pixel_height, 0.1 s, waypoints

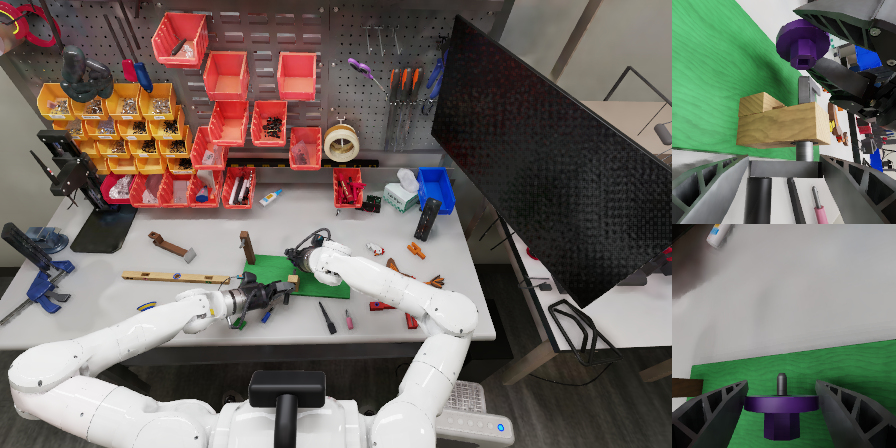R -95 979 621, -38 76 53, 87 49 -7, 48. L -118 990 513, 78 43 45, 50 -87 -3, 49. Camera 1046, 3 78 62, 100 -3 0

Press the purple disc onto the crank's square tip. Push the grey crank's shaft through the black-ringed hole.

R296262068501499501457 L289291056501499501457
